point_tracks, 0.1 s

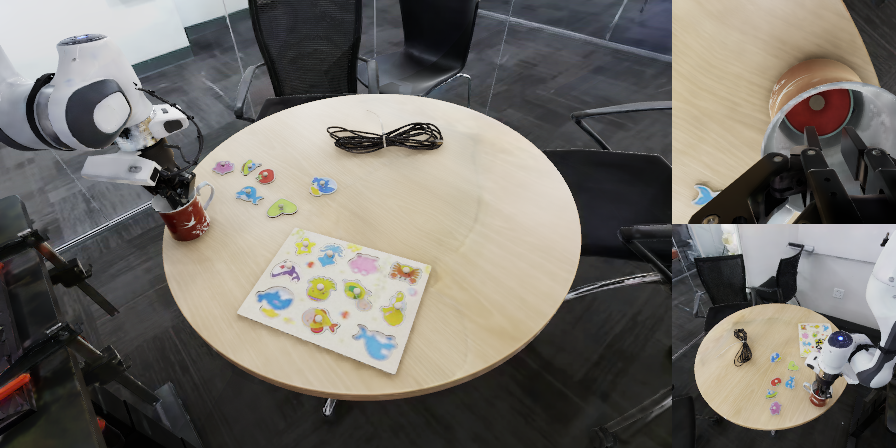R -337 -43 800, 10 67 73, -97 -11 24, 24. Camera 589, -9 -68 -73
0: (154.1, 159.5, 0.712)
1: (188.6, 205.1, 0.795)
2: (171.1, 203.2, 0.805)

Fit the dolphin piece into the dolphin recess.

0: (140.3, 137.2, 0.673)
1: (179.0, 187.8, 0.755)
2: (158.0, 185.6, 0.766)
